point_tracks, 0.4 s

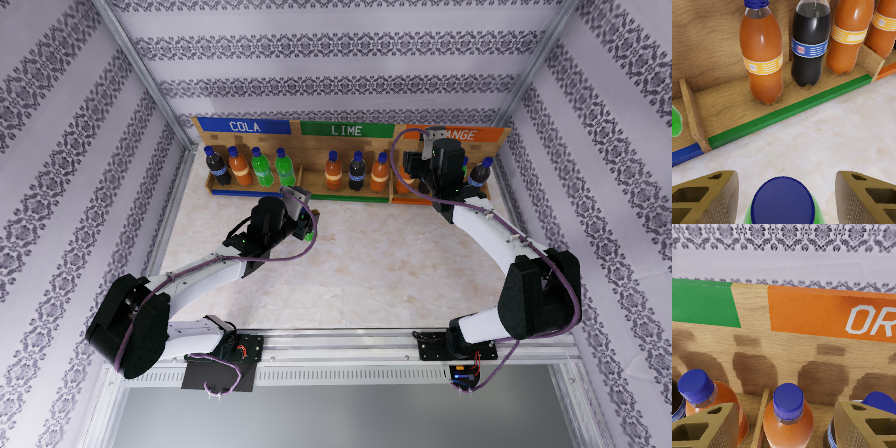R 228 -193 811, -8 -61 79, 100 -8 4, 47. L -82 -42 822, 48 -45 76, 85 45 -27, 48. Camera 848, -1 -49 -87
0: (434.4, 174.4, 0.717)
1: (407.3, 154.3, 0.810)
2: (431.4, 152.5, 0.812)
10: (279.9, 228.5, 0.731)
11: (316.8, 214.2, 0.813)
12: (296.7, 203.5, 0.831)

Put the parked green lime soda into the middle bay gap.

0: (453.0, 189.3, 0.693)
1: (425.1, 167.7, 0.790)
2: (450.4, 167.2, 0.790)
10: (280.0, 228.4, 0.732)
11: (310.4, 210.7, 0.819)
12: (303.0, 206.8, 0.826)
